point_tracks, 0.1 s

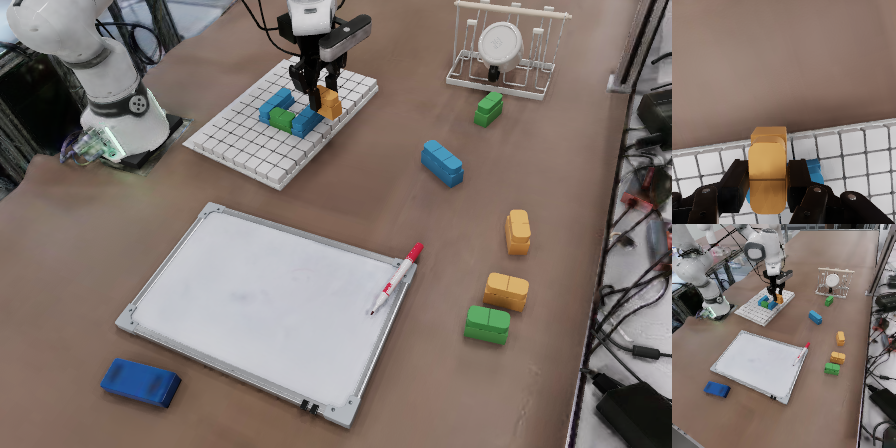R -25 -261 1037, 9 63 77, -68 60 -42, 30. Camera 740, -11 -63 -77
0: (317.3, 45.7, 0.945)
1: (332.2, 92.2, 1.048)
2: (315.5, 104.1, 1.027)

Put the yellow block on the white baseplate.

0: (269.3, 25.5, 0.982)
1: (284.0, 75.4, 1.079)
2: (277.4, 80.0, 1.071)
